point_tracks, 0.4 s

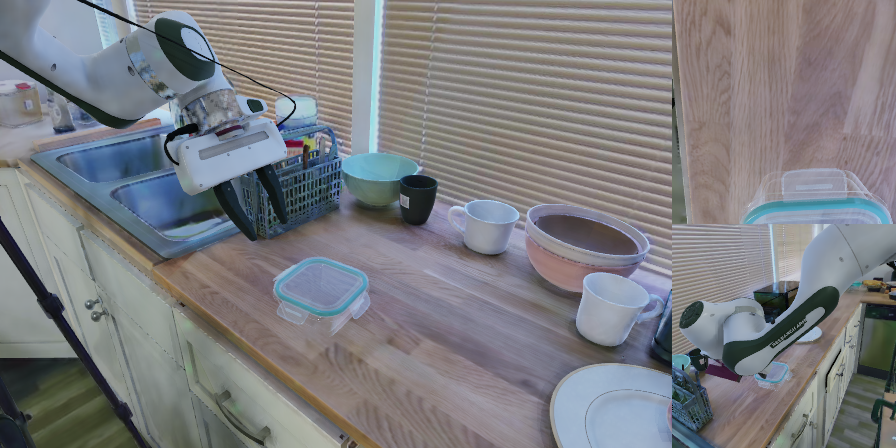R -116 -3 705, 42 90 13, 58 -37 72, 67. Camera 465, 1 -88 -47
0: (233.1, 154.8, 0.690)
1: (246.3, 232.2, 0.674)
2: (283.4, 212.6, 0.737)

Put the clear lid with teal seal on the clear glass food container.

0: (231.2, 152.8, 0.682)
1: (244.8, 231.2, 0.667)
2: (282.3, 211.1, 0.730)
